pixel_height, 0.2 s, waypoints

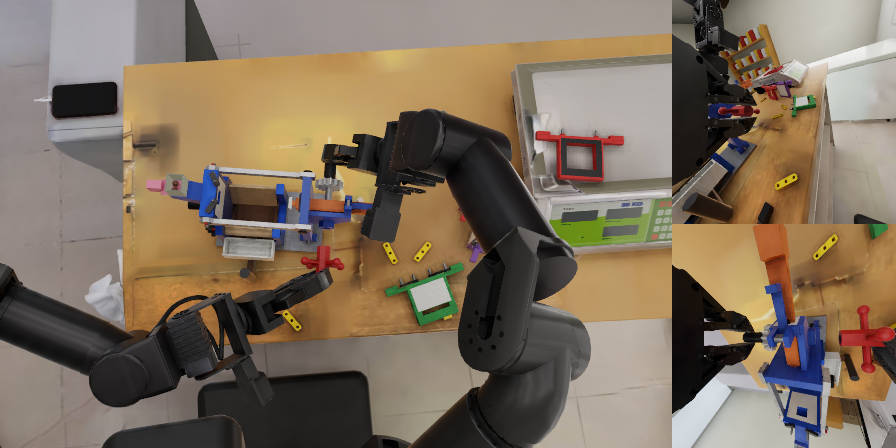R -6 981 332, -50 82 29, -84 -53 6, 20. L -29 986 119, 71 54 45, -62 78 4, 22. Camera 1113, 0 98 21, 100 0 0

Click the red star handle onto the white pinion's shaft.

R334159132500500500480 L320278127500500500478
